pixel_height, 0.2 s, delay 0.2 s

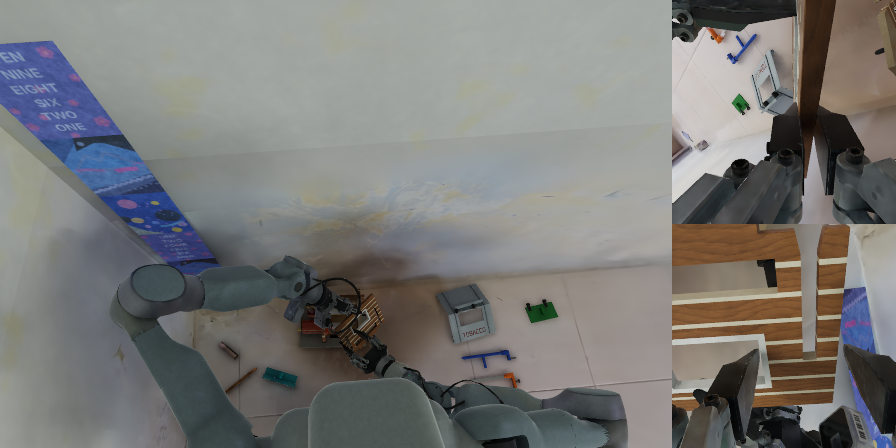R 28 1271 219, -70 37 62, -70 -15 -70, 54. L 57 1257 291, 65 75 -9, -62 60 50, 8. Camera 1572, -1 91 41, 100 1 0

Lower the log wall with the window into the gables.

R351339303500500499508 L358312315500500500492
